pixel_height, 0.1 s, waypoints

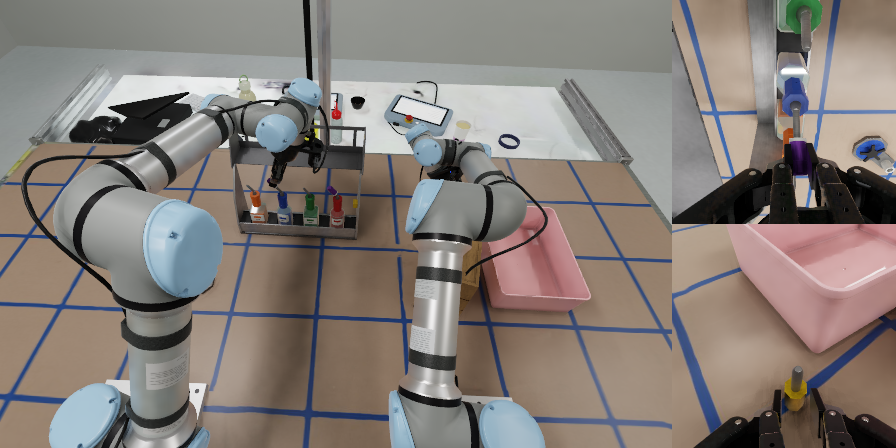R 449 925 820, 58 71 -41, -58 0 -81, 29. L -171 728 744, -34 94 1, -3 0 -100, 16. Camera 949, 1 78 63, 100 -1 0

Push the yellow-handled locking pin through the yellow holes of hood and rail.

R462208024500500500501 L275183213500500500484
